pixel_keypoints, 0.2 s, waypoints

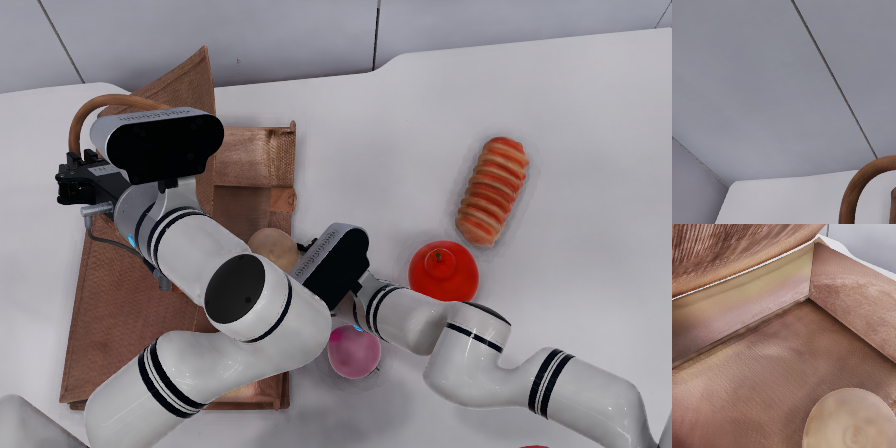R -58 55 1043, -56 -17 81, 61 -75 27, 54. L -242 -59 825, -60 -36 71, 79 -20 57, 10. Camera 1032, 0 -34 -94

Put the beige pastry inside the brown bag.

R515609498440608499478539498 L304473500261406498237412502
